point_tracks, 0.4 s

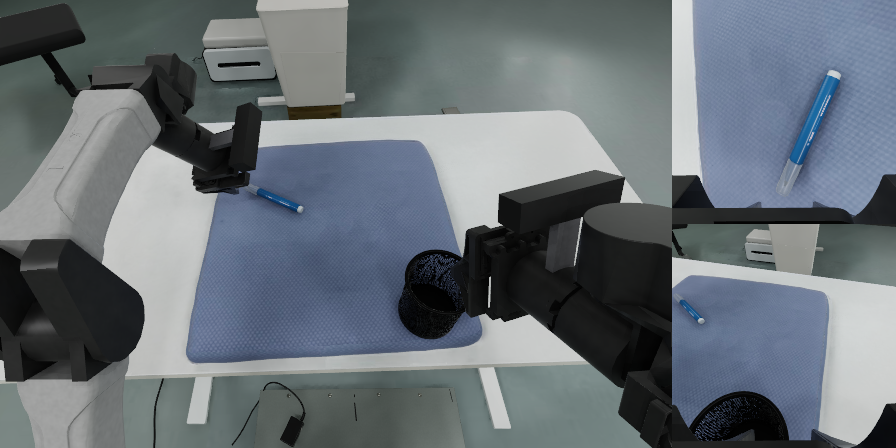R 173 57 418, -23 -37 90, 96 -24 14, 48. L -187 -82 618, 47 25 85, -5 96 -26, 44. Camera 487, -2 -60 -80
0: (553.9, 334.6, 0.310)
1: (450.5, 277.3, 0.413)
2: (500.0, 263.3, 0.423)
10: (177.2, 151.1, 0.517)
11: (231.9, 195.9, 0.610)
12: (236.2, 163.6, 0.627)

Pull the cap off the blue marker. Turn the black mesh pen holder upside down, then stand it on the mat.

0: (538.2, 328.3, 0.331)
1: (442.9, 277.2, 0.435)
2: (490.7, 263.4, 0.445)
10: (194.6, 158.0, 0.547)
11: (243.0, 201.2, 0.639)
12: (247.3, 170.7, 0.657)
